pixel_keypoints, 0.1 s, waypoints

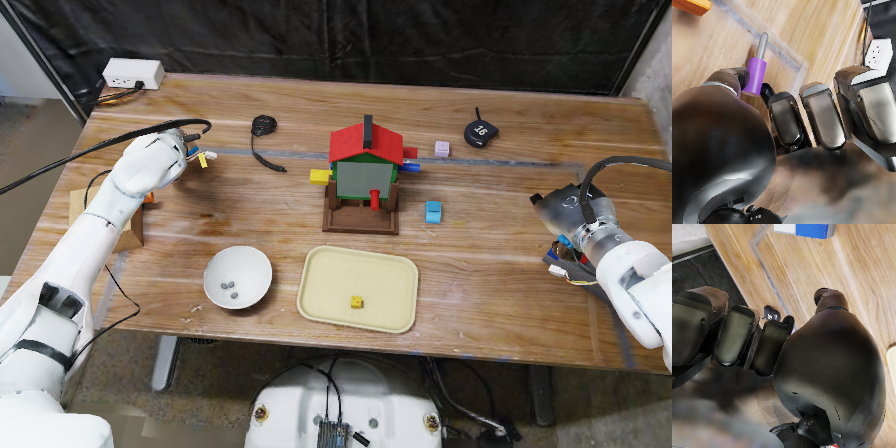R 360 11 765, 23 25 94, 11 95 -28, 36, tips 3 -135 244, 3 -180 245, 13 -139 144, 30 -147 140, 45 -146 122. L -378 -118 1066, -58 38 71, 6 -86 51, 13, tips -36 148 234, -38 171 236, -17 145 149, 0 151 138, 18 158 128. Camera 900, 0 -52 -86

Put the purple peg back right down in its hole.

R735480500713484501722536499t500499500i500500500l500500500 L350371475331407472329417478t500500500i500500500l500500500
